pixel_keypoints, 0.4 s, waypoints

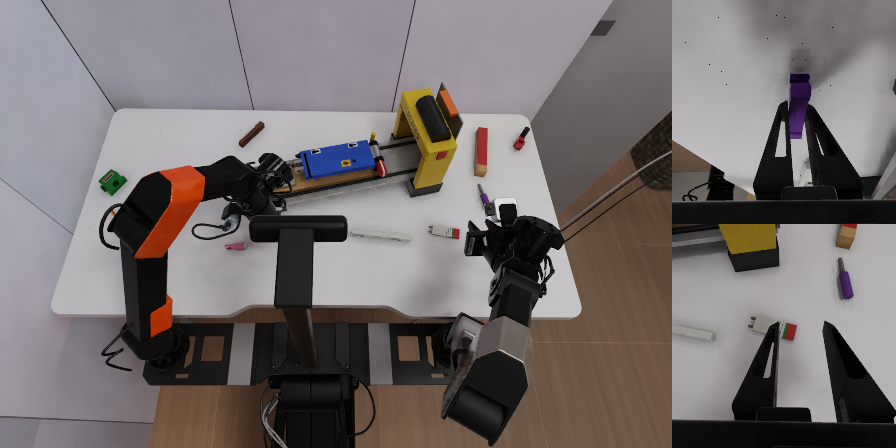R 305 0 859, -5 -48 88, 100 -5 3, 33. L -132 24 963, 25 47 85, 9 -88 46, 12. Camera 896, 2 -46 -89

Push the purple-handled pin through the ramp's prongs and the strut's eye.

R673537578635497567662493570 L417473477443502477440514485
